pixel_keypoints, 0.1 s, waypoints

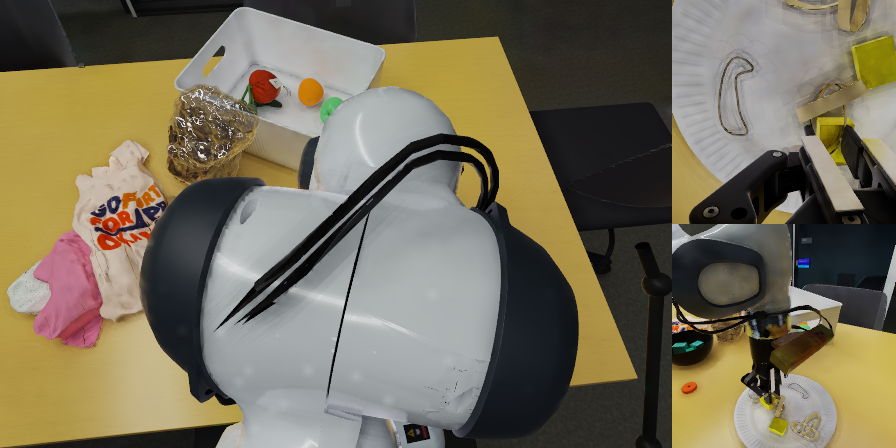R 98 7 889, 0 47 88, -8 88 -47, 25. Camera 820, 0 -47 -88

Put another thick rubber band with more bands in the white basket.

R557452480550493476549507489
